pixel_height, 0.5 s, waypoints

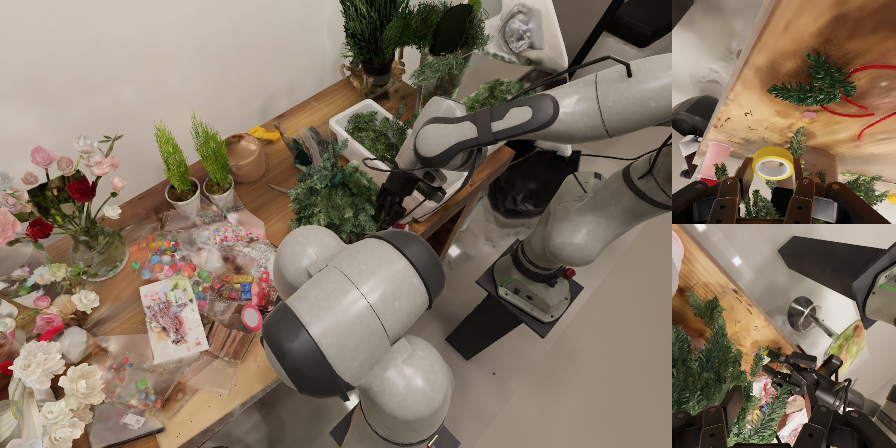R 109 809 504, -39 80 -45, 14 -43 -89, 62. L -15 982 435, 33 61 72, -94 15 30, 40. Camera 1049, 0 85 53, 100 0 0

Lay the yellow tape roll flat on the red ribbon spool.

R350238302441534520499 L327256185554535479461
